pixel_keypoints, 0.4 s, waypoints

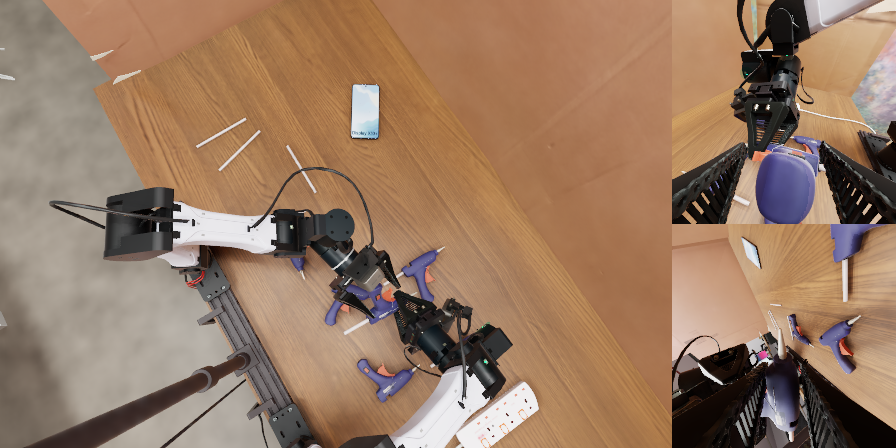R 130 161 826, -55 -59 58, -3 72 70, 30. L 90 144 777, 70 71 9, -66 68 -30, 72. Camera 999, 1 -21 -98

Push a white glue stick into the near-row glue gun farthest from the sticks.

R603683499563611511562619485 L472511491505600494533540501
